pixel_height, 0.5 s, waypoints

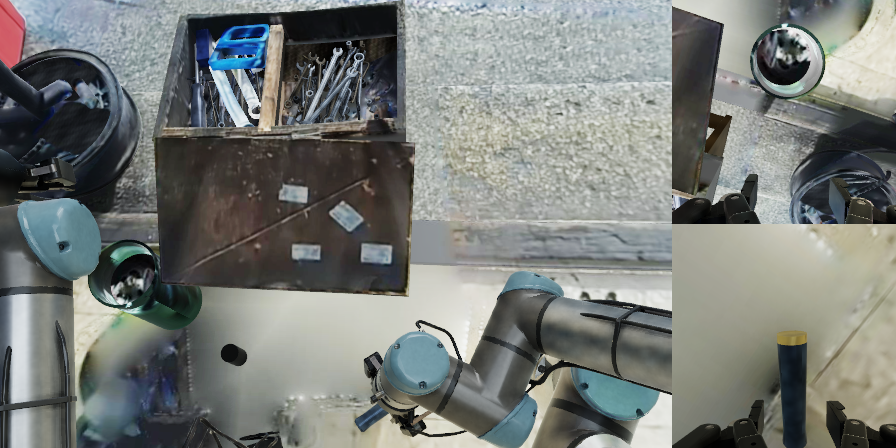R -37 1003 57, -16 98 -11, 53 0 -85, 55. L -498 656 332, -8 94 33, -98 0 -21, 61. Camera 1064, -12 93 36, 99 13 0

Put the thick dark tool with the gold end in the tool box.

R385406020500501500499 L047188408500500500501
